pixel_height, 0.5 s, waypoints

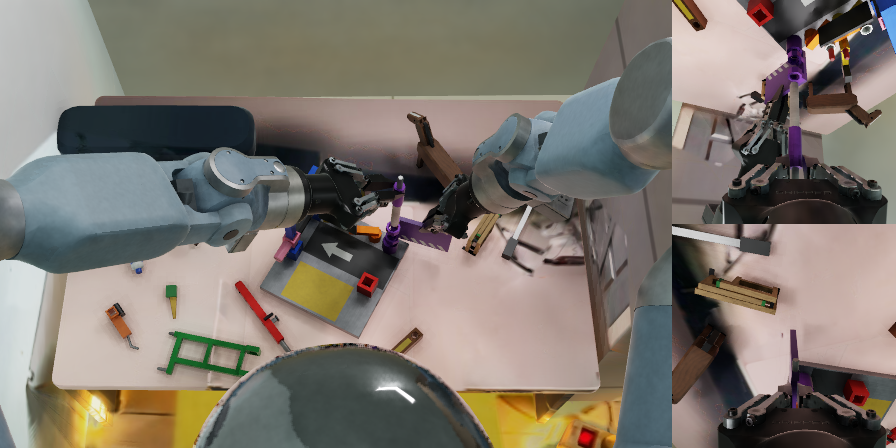R 130 1133 540, -40 91 12, -31 0 -95, 7. L 80 1007 535, 74 58 34, -42 0 91, 15. Camera 1215, 0 90 43, 100 0 0

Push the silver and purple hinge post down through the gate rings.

R424228079501500501493 L394194199500500500485
